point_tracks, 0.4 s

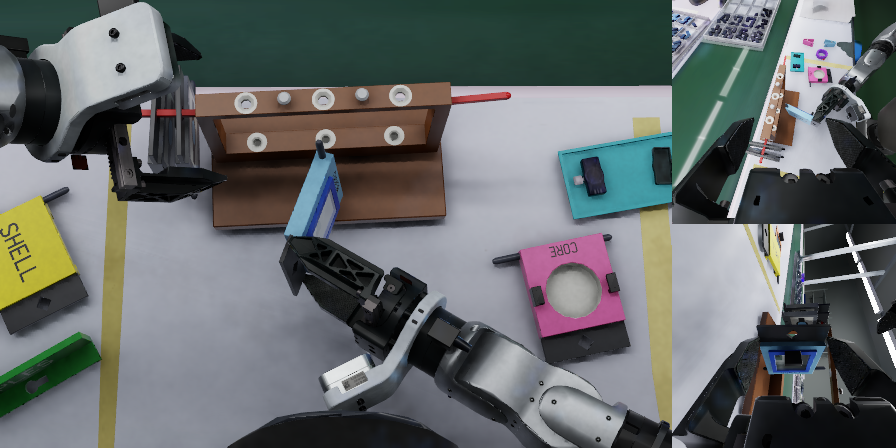R -22 34 784, -83 -47 31, -10 -42 -90, 72. L -86 -70 642, 73 -1 69, 22 95 -23, 82. Camera 847, -1 -22 -98
0: (439.5, 344.4, 0.747)
1: (315.3, 287.8, 0.826)
2: (300.8, 243.3, 0.743)
10: (26.2, 100.8, 0.560)
11: (217.2, 189.6, 0.631)
12: (186.5, 43.8, 0.654)

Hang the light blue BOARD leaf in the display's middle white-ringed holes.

0: (433.8, 334.6, 0.746)
1: (304.5, 266.8, 0.801)
2: (300.0, 240.8, 0.755)
10: (13.6, 92.4, 0.552)
11: (212.3, 179.0, 0.621)
12: (179.1, 30.9, 0.644)
